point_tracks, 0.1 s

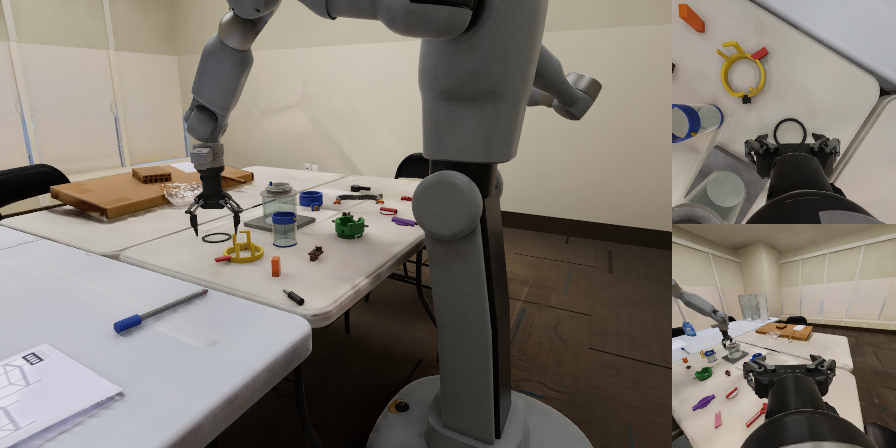R 320 -418 1568, -96 26 10, 3 -27 96, 102. L -318 34 1153, 1 96 28, -100 1 1, 102. Camera 371, 0 -96 -29
0: (457.0, 98.9, 1.556)
1: (427.3, 108.8, 1.509)
2: (421.6, 108.5, 1.626)
10: (212.7, 192.5, 1.119)
11: (193.8, 236.8, 1.153)
12: (239.5, 236.5, 1.153)

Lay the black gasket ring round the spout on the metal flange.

10: (213.3, 193.5, 1.122)
11: (194.5, 237.4, 1.157)
12: (240.0, 237.3, 1.156)
